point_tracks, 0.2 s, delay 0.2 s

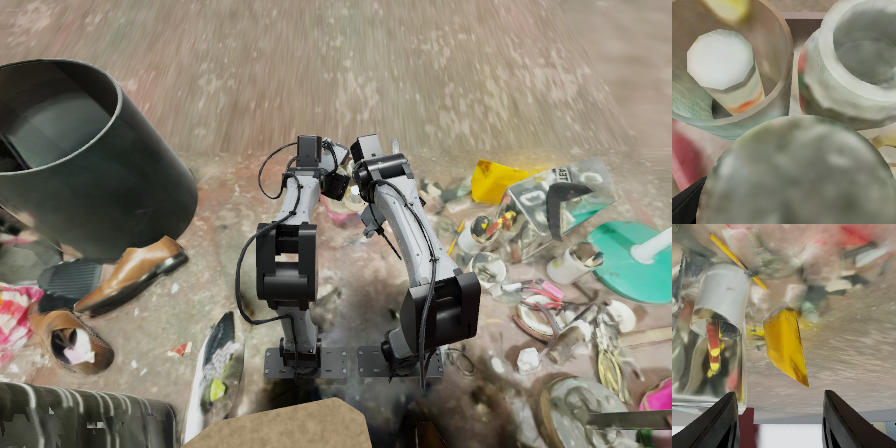R 174 -48 800, 56 9 82, -51 -74 44, 43. L -6 -120 968, 33 -12 94, 87 42 -26, 73. Camera 923, -2 -49 -87
0: (389.3, 194.5, 0.701)
1: (420.8, 213.0, 0.786)
2: (404.0, 193.3, 0.813)
10: (317.1, 180.5, 0.856)
11: (348.5, 187.2, 0.956)
12: (319.4, 174.0, 0.980)

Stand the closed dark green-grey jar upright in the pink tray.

0: (389.3, 194.5, 0.701)
1: (420.7, 212.9, 0.786)
2: (404.1, 193.5, 0.813)
10: (312.5, 177.0, 0.814)
11: (345.7, 184.6, 0.914)
12: (315.5, 171.0, 0.938)
